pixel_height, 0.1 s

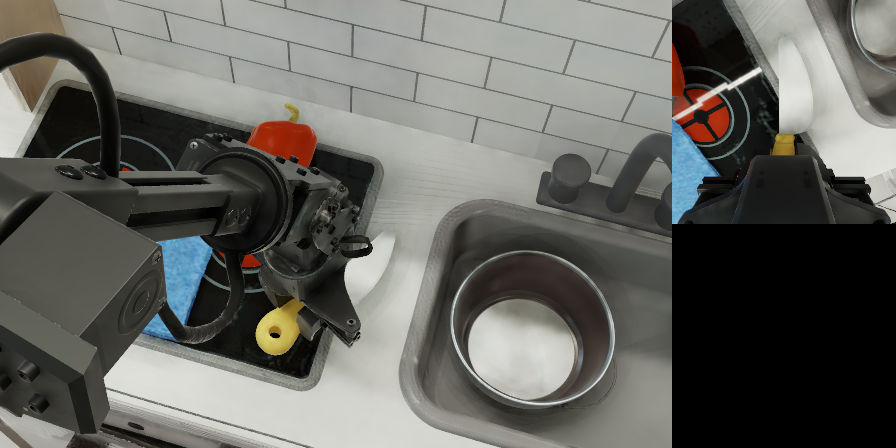R -23 608 247, 1 100 3, 70 2 -71, 23. Camera 648, 0 89 45, 100 0 0

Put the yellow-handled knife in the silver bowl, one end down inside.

R299304042499499501477
